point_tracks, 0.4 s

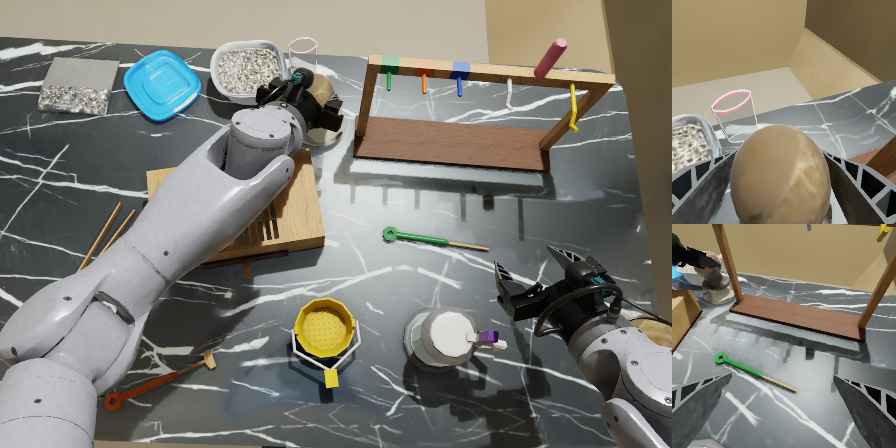R 271 49 714, -23 -55 80, 97 -21 13, 82. L -35 -226 861, 27 -55 79, 93 35 -7, 66. Camera 854, 4 -30 -95
0: (577.6, 317.1, 0.618)
1: (492.5, 266.3, 0.707)
2: (558.1, 250.5, 0.721)
10: (292.1, 119.5, 0.766)
11: (339.0, 101.2, 0.858)
12: (292.7, 84.5, 0.864)

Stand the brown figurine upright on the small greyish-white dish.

10: (293.5, 123.7, 0.778)
11: (338.3, 104.4, 0.870)
12: (295.9, 89.0, 0.876)
